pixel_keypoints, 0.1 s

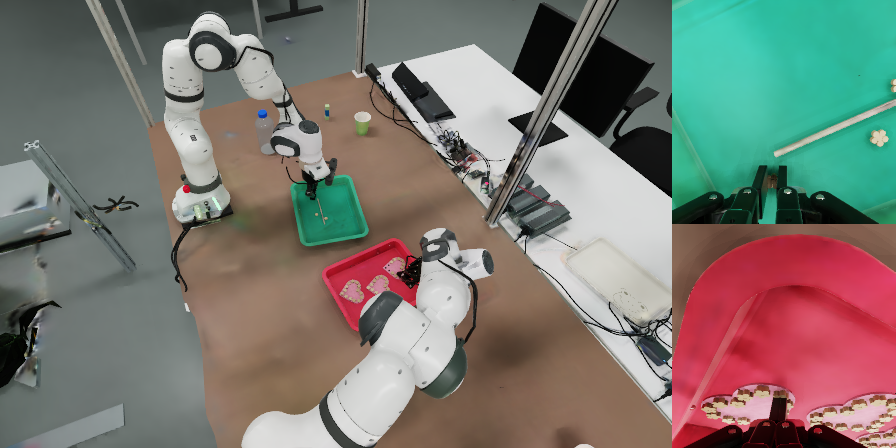R 227 177 1343, -56 21 80, -50 69 -53, 0. L -94 -115 1575, 0 61 79, -18 78 -60, 11. Camera 1196, 0 -61 -79

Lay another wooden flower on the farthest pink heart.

R589572502565572504562583500 L476428499476461502477455497
